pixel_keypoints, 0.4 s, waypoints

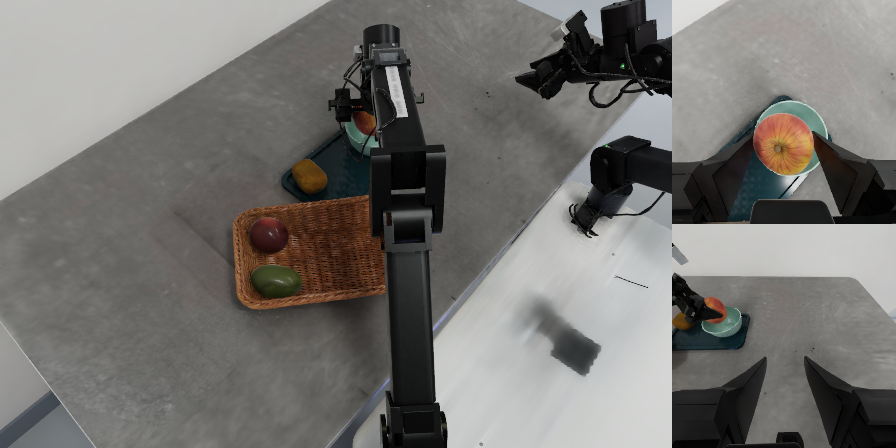R 359 -280 980, -59 -12 80, 68 -60 42, 48. L 69 -215 1029, -4 4 100, 100 -5 4, 73. Camera 814, 0 -58 -81

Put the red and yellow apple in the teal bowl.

R755264500681290499702262501 L544323539551351532525352536
